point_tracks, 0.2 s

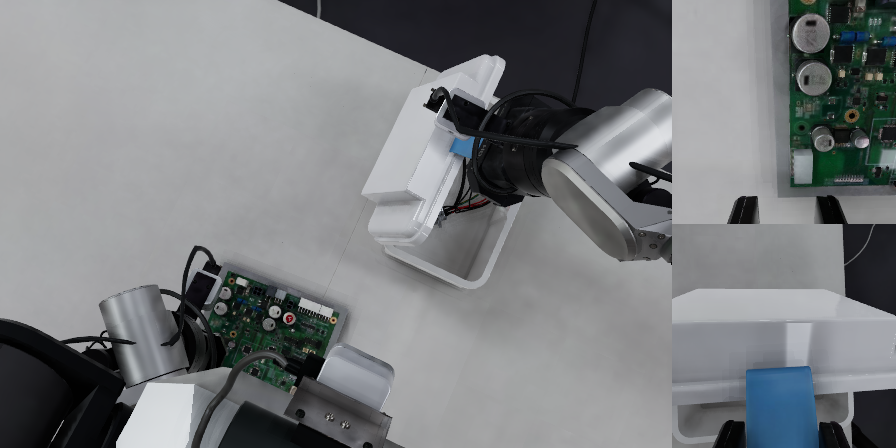R 179 -86 928, -26 -12 96, 46 -89 2, 37. L -202 170 1088, 0 15 99, 93 36 -6, 27. Camera 1166, 0 -16 -99
0: (543.6, 153.2, 0.813)
1: (479.2, 171.7, 0.928)
2: (501.9, 127.9, 0.929)
10: (168.9, 349.8, 0.970)
11: (203.6, 355.7, 1.087)
12: (171.4, 342.9, 1.090)

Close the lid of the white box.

0: (556.3, 161.4, 0.819)
1: (491.0, 171.0, 0.932)
2: (507.9, 139.3, 0.933)
10: (169.0, 349.6, 0.970)
11: (203.3, 355.5, 1.087)
12: (171.7, 343.0, 1.089)
